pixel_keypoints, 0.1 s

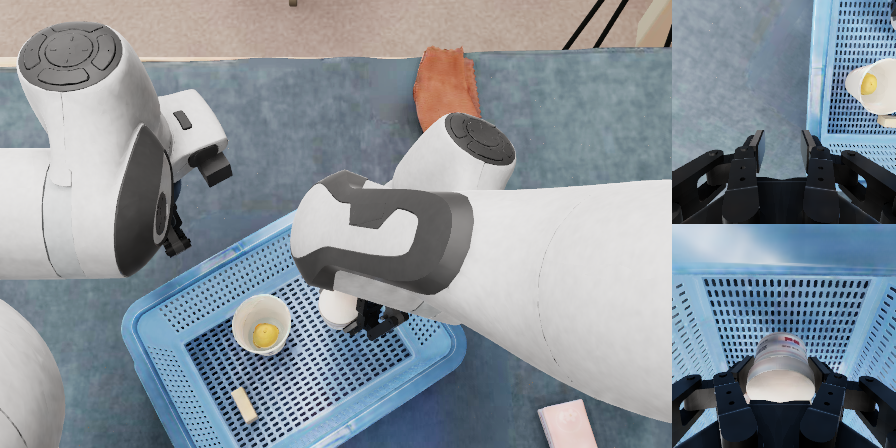R 7 100 828, -36 53 76, 53 79 -30, 49. L -194 3 763, -4 37 93, 54 79 -29, 33. Camera 891, 0 -35 -94

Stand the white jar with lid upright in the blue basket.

R538556533494610523506639538 L293413511331510509311456510
